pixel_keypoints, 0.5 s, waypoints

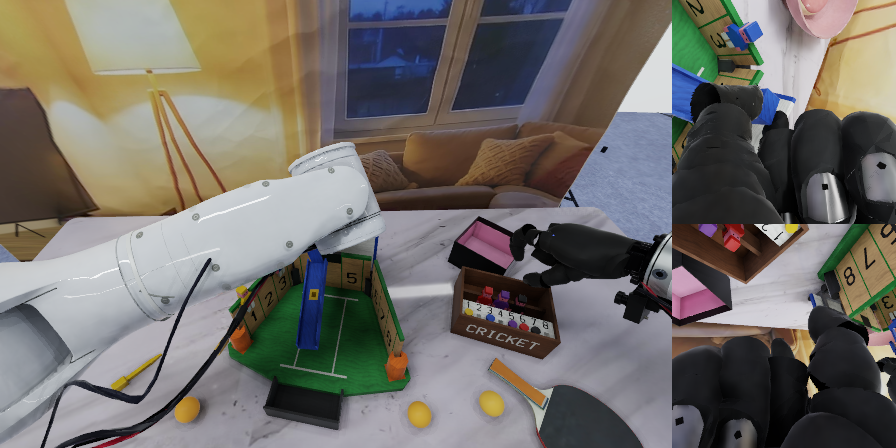R 302 70 488, -47 60 65, -9 70 -71, 29, tips -57 -111 191, -46 -149 201, -50 -116 104, -25 -109 113, -14 -106 107. L -45 15 561, -47 58 67, 23 -65 72, 14, tips -16 125 205, -5 135 202, -23 116 122, -2 109 119, 11 106 111. Camera 619, -2 -72 -69

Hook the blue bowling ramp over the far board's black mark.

R766498500683545503695586496t500500500i500500500 L541464553495505522493516541t500500500
